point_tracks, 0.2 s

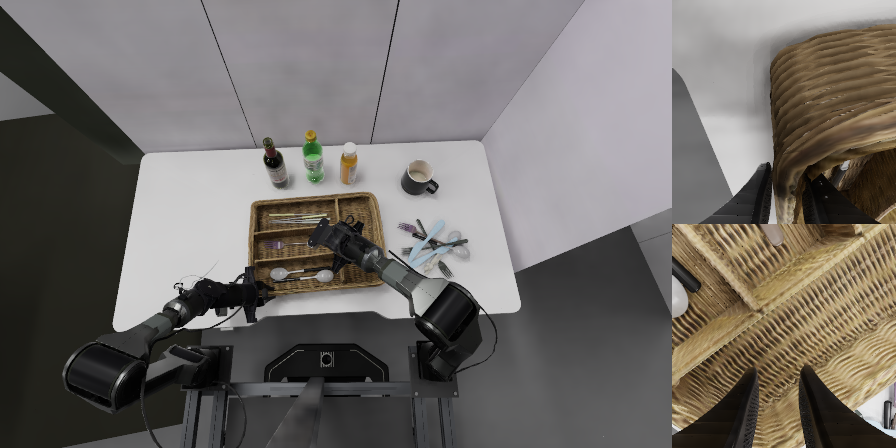R 36 72 924, 10 19 98, 50 -86 11, 22. L -187 194 934, 52 14 85, -9 -97 22, 17. Camera 1012, 1 -35 -94
0: (345.9, 244.4, 0.806)
1: (345.4, 256.6, 0.921)
2: (352.9, 243.5, 0.926)
10: (236.1, 295.0, 0.833)
11: (268.8, 286.7, 0.938)
12: (269.3, 300.1, 0.930)

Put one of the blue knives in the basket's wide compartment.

0: (360.4, 239.5, 0.808)
1: (355.5, 252.3, 0.923)
2: (365.9, 241.0, 0.927)
10: (236.1, 294.9, 0.833)
11: (268.9, 288.3, 0.937)
12: (269.3, 298.3, 0.931)
